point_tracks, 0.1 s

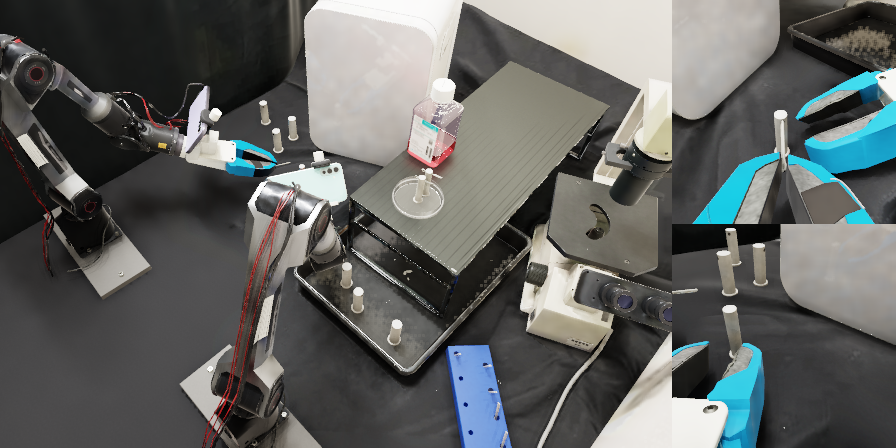R -73 -87 1178, -16 -48 86, 99 -13 10, 27. L -143 -131 1158, 90 19 39, 9 80 -60, 3. Camera 904, 0 -62 -79
0: (310.1, 210.0, 1.074)
1: (293.9, 187.3, 1.176)
2: (314.5, 184.6, 1.180)
10: (219.6, 152.3, 1.111)
11: (272.5, 169.2, 1.151)
12: (272.4, 161.8, 1.165)

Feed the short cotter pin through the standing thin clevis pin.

0: (310.3, 209.8, 1.074)
1: (293.8, 187.0, 1.175)
2: (314.8, 184.4, 1.180)
10: (219.9, 157.2, 1.118)
11: (271.8, 174.5, 1.161)
12: (271.7, 168.1, 1.173)
